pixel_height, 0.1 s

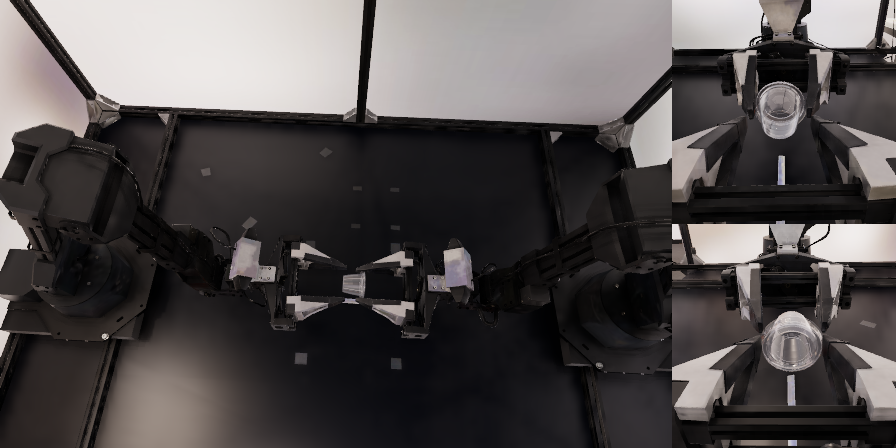R 45 671 204, -100 1 6, 6 0 100, 45. L 5 668 207, 100 1 -5, -5 1 -100, 49. Camera 782, 0 91 43, 100 0 0

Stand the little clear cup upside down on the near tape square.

R363285111500500500496 L343283114500500501497
